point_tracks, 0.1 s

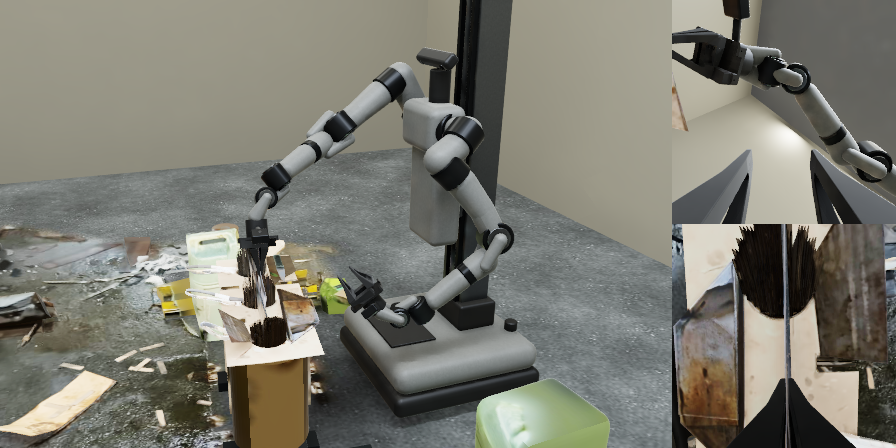R -195 123 1734, 8 100 -2, -98 7 -18, 2. L 27 134 1799, -65 -71 -26, 76 -63 -16, 38. Camera 854, 0 -94 -34
0: (256.6, 225.3, 1.737)
1: (264.3, 271.4, 1.736)
2: (255.8, 272.1, 1.732)
10: (374.9, 305.1, 1.830)
11: (354.5, 267.7, 1.794)
12: (338.1, 281.0, 1.804)

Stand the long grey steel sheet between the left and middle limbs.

0: (257.4, 227.4, 1.738)
1: (264.7, 273.5, 1.738)
2: (257.0, 274.2, 1.734)
10: (374.9, 305.1, 1.830)
11: (354.5, 267.6, 1.795)
12: (338.1, 281.0, 1.804)
